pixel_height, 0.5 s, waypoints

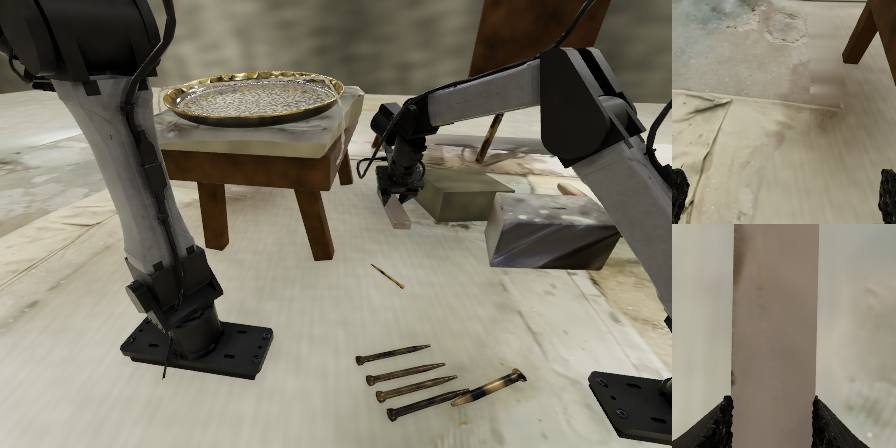R 143 328 674, -3 91 41, 100 1 6, 37. L -420 72 598, 12 56 82, 99 1 -15, 94. Camera 385, 1 51 86, 100 -1 0

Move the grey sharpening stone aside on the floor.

R417203096496469500463 L105090313
